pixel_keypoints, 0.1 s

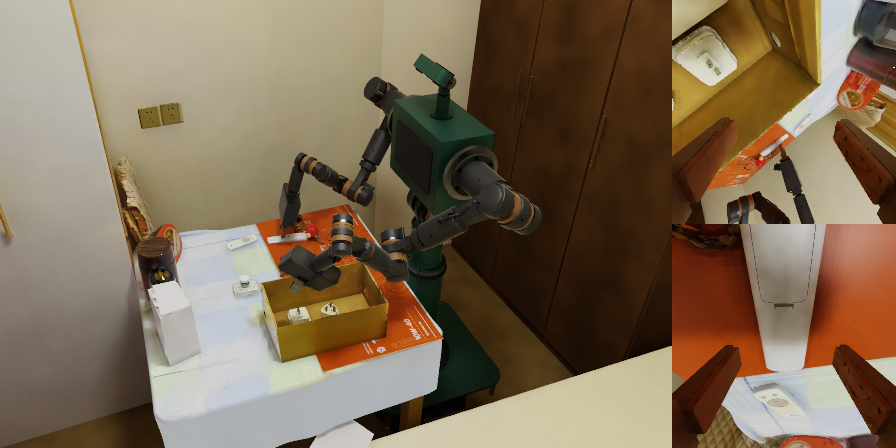R -186 21 2136, -26 82 51, 16 55 -82, 51. L -121 153 1697, -48 32 81, -82 -50 -28, 54. Camera 1270, 0 -83 -56

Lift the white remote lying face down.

R455470503446505501448519505 L476564501447572502467589501
